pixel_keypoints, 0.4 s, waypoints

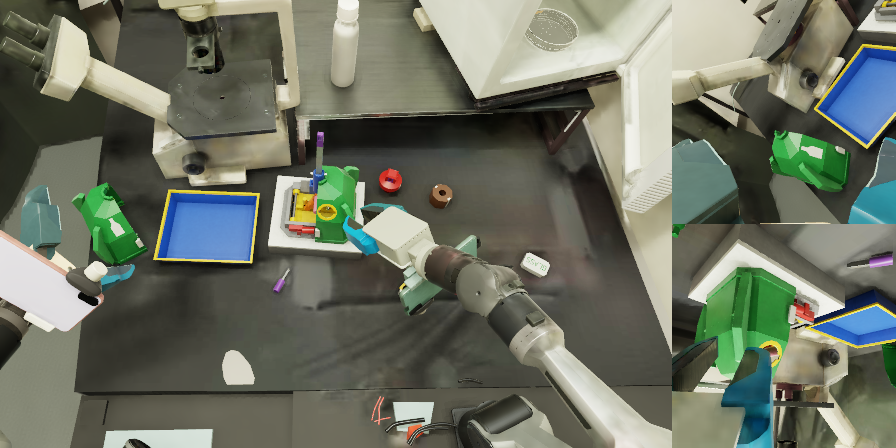R 39 -8 794, -53 -24 82, -75 58 -32, 25. L -368 6 684, 16 -62 77, 54 71 46, 25. Camera 846, 5 -45 -89

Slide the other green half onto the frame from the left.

R567520500533482501512506499 L202593611265527589237513615
